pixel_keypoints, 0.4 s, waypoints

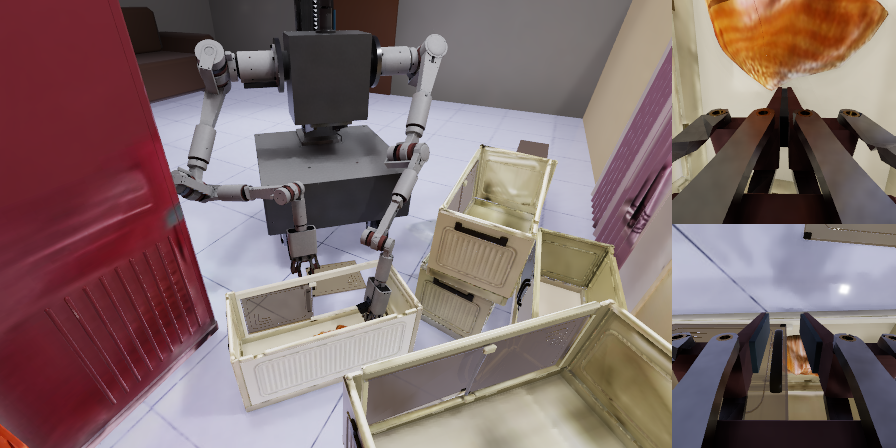R -95 192 1068, 6 93 36, 96 -16 24, 29. L 98 354 1043, -17 92 35, -35 -39 85, 0. Camera 906, 0 -83 -56

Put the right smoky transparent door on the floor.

R466532482462588471479582474
